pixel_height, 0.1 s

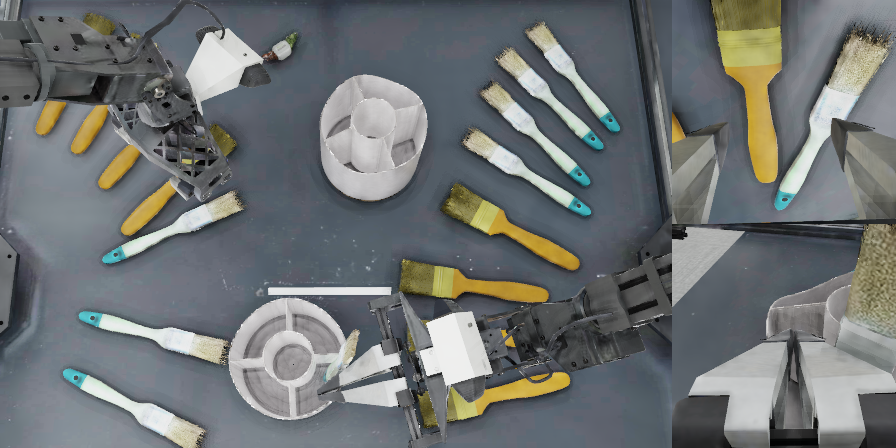R -5 710 29, -96 13 -26, -26 0 96, 0. L -187 754 283, -6 99 -9, 71 -2 -70, 57. Camera 822, 0 96 28, 100 0 0

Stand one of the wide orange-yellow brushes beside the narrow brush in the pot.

R338390085502500491500 L178164061498495503501
